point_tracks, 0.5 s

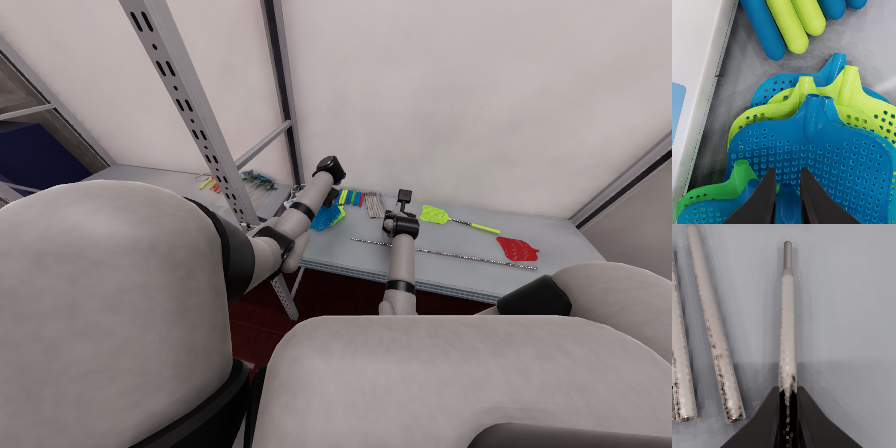R 238 -22 741, 21 -14 97, 97 18 -18, 8. L -33 -78 755, 14 45 88, 77 52 -38, 12. Base. Camera 530, -1 -70 -72
0: (400.2, 222.6, 0.625)
1: (392.8, 217.9, 0.743)
2: (400.2, 219.1, 0.738)
10: (321.6, 185.8, 0.649)
11: (330.8, 206.5, 0.749)
12: (324.9, 202.7, 0.761)
base: (0.000, 0.000, 0.000)

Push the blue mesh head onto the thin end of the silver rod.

0: (403.5, 222.7, 0.619)
1: (395.5, 218.7, 0.738)
2: (400.7, 219.4, 0.735)
10: (321.9, 186.0, 0.644)
11: (330.0, 206.3, 0.746)
12: (326.2, 204.0, 0.753)
base: (0.000, 0.000, -0.001)
